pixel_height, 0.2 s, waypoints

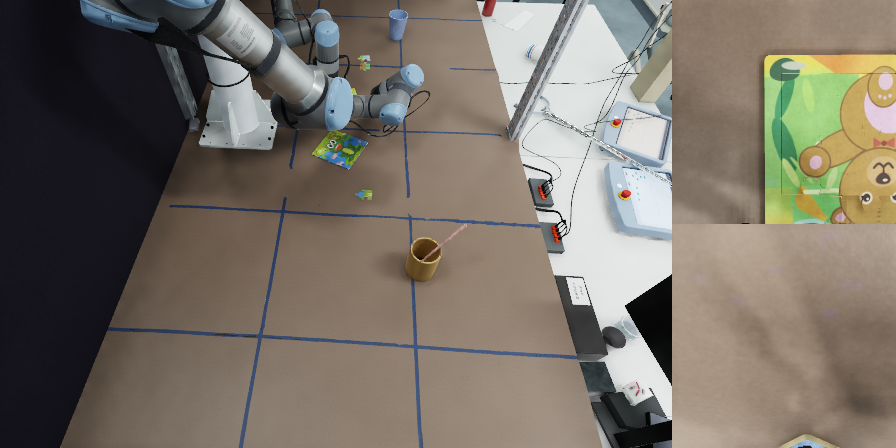R 91 985 1224, -50 75 43, -65 0 -76, 0. L -31 989 1222, 0 100 0, 99 0 16, 62. Camera 1004, 0 82 57, 100 0 0

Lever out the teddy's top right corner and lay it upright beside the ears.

R361109015499500500501 L329109022500500500499
